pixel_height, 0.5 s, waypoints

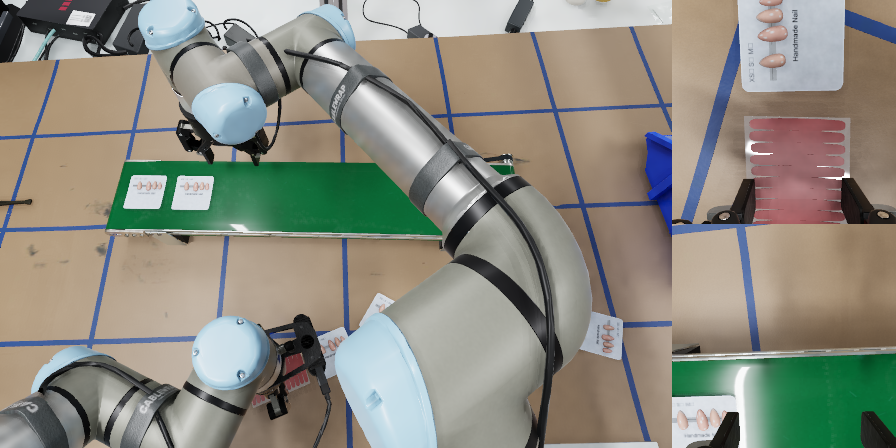R -225 680 435, 0 100 0, 100 0 -8, 83. L -143 775 64, 0 100 0, 37 0 -93, 59. Camera 811, -5 91 40, 100 5 0

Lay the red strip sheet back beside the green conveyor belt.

R234161130500500500501 L276373039500499500491
